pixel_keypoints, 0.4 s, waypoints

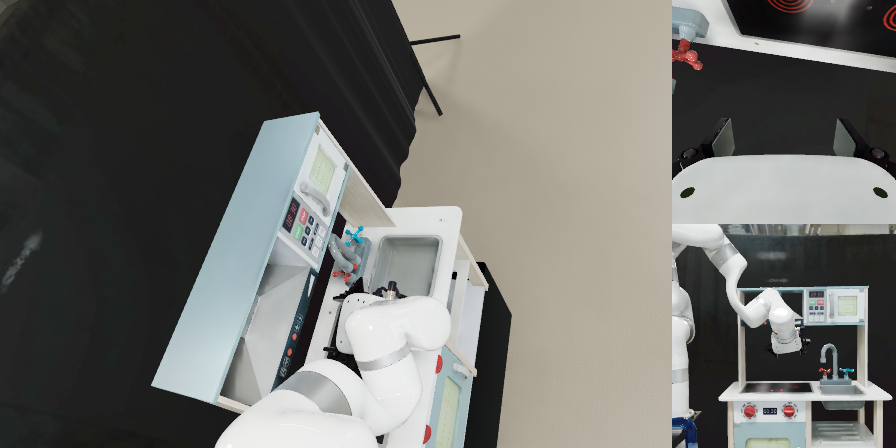R -3 194 899, -47 19 86, -19 93 -31, 89. Camera 888, -46 -50 -73

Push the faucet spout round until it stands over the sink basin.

R532631531508587526486662526
